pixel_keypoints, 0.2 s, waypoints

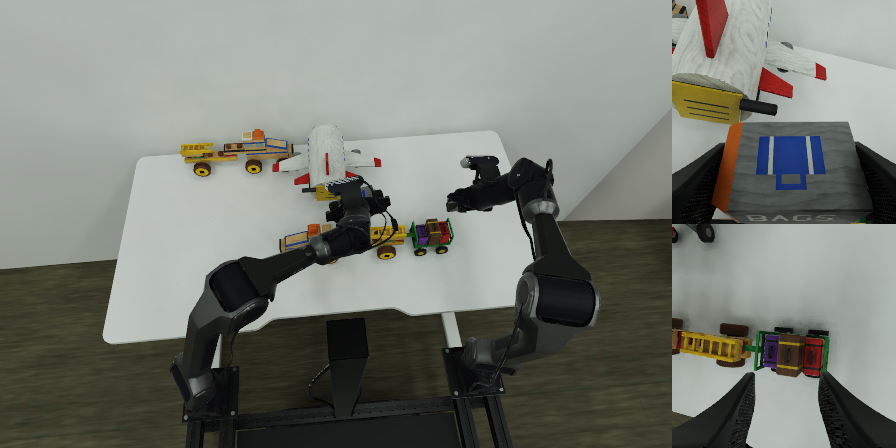R 292 -45 944, -32 19 93, 94 -3 33, 42. L 56 -63 979, 8 -38 92, 95 -24 -19, 80. Camera 1007, -1 -50 -87

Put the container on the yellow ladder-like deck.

R660455496615478497638471499 L542500493550465498526472485
